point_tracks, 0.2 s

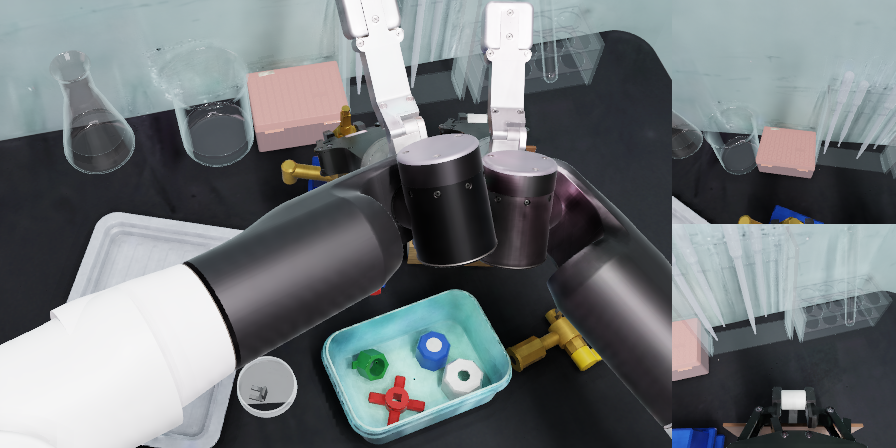R 150 -106 915, 4 -38 92, 100 4 -2, 22. L 11 -85 845, -27 -28 92, 94 -30 18, 24. Camera 852, 0 -53 -85
0: (491.6, 159.6, 0.804)
1: (457.1, 123.9, 0.915)
2: (496.4, 125.3, 0.914)
10: (386.1, 164.2, 0.735)
11: (367.7, 131.3, 0.849)
12: (325.8, 143.8, 0.841)

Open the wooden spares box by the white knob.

0: (491.6, 159.7, 0.804)
1: (462.1, 124.1, 0.915)
2: (491.4, 125.2, 0.915)
10: (386.1, 164.2, 0.735)
11: (362.6, 132.8, 0.848)
12: (331.0, 142.2, 0.842)
